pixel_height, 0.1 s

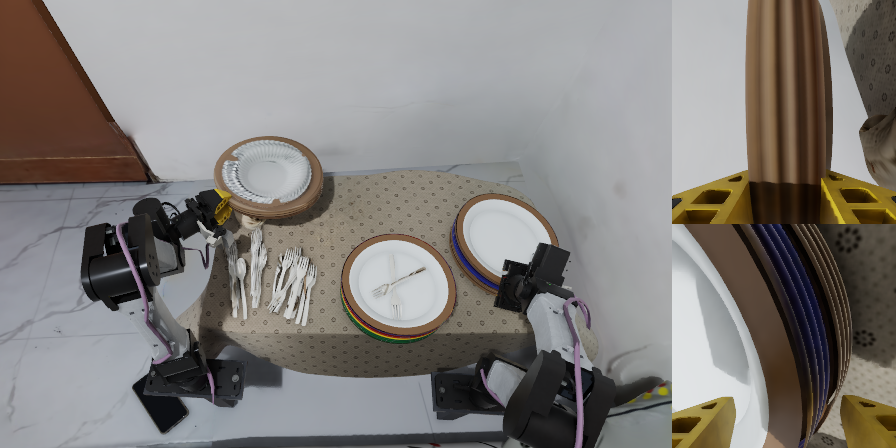R 419 898 378, 8 86 50, -22 50 -83, 54. L -242 826 553, 75 8 65, -4 100 -7, 29. Camera 965, 2 86 51, 100 -2 0

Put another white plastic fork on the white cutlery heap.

R508280100498499499480 L227201138500500500471
